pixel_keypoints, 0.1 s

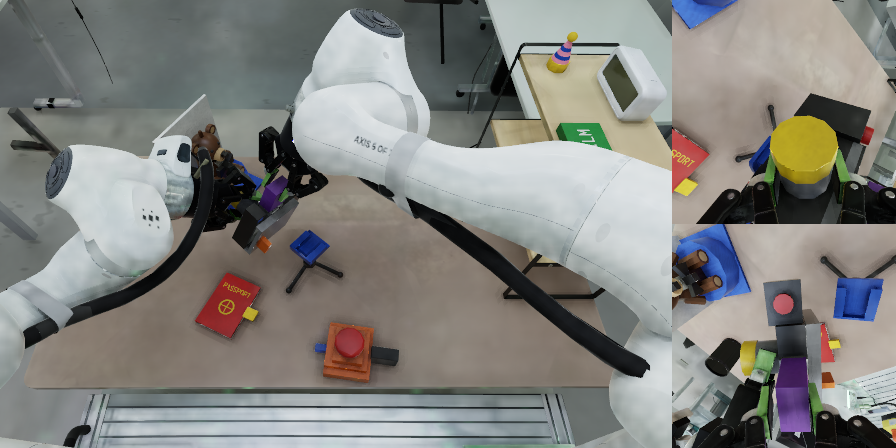R -105 -65 744, -44 51 74, 72 69 -5, 34. L -166 -34 811, 52 9 85, 63 -71 -31, 47. Camera 879, 2 -53 -85

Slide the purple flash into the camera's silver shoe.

R468381500424421501460472498 L366460500419466507411481492
